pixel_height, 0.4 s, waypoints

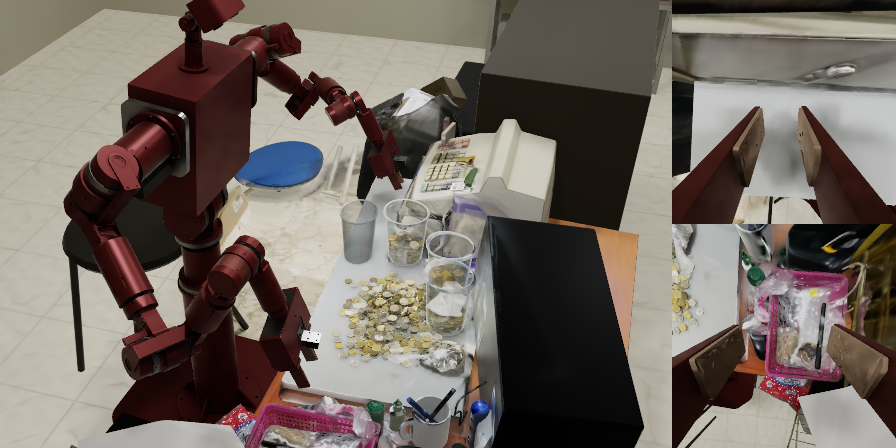R -57 1084 1100, 34 94 -5, -17 1 -99, 63. L 182 1223 2005, 43 90 -6, -24 5 -97, 24. Camera 1280, 0 56 83, 100 0 0

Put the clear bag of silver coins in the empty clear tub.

R313343235500500499511 L398183056500500500501
